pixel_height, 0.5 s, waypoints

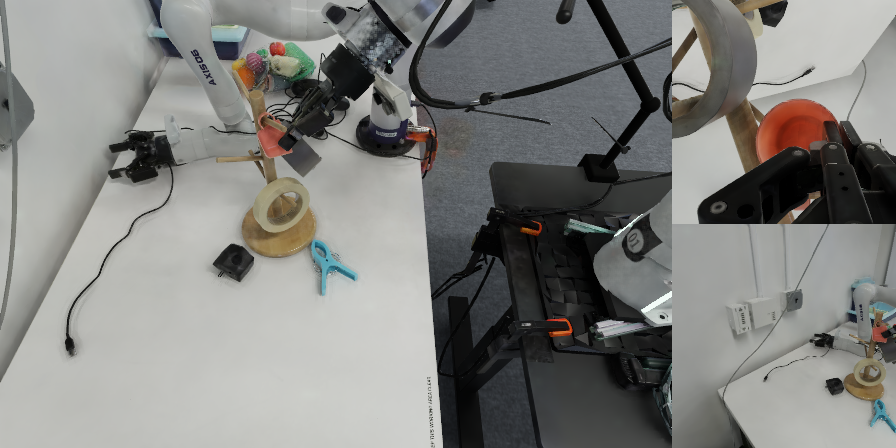R -77 458 503, -68 61 -40, 17 -39 -90, 6. Camera 752, 0 80 59, 100 0 0

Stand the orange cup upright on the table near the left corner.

R319162326503497493494
